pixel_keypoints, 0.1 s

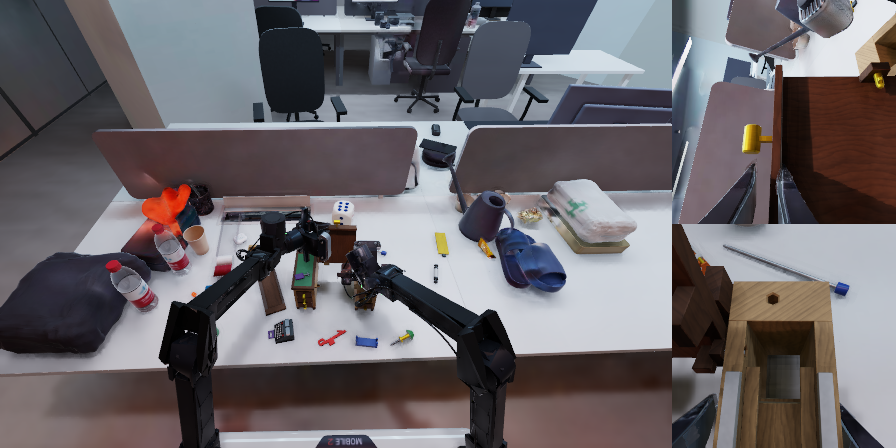R 88 151 902, -1 4 100, 100 2 1, 72. L -28 12 859, 78 -28 57, -2 89 46, 16. Camera 865, 1 -69 -72

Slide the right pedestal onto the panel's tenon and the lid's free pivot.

R534582474516574478543575476 L450530487486518487486506492
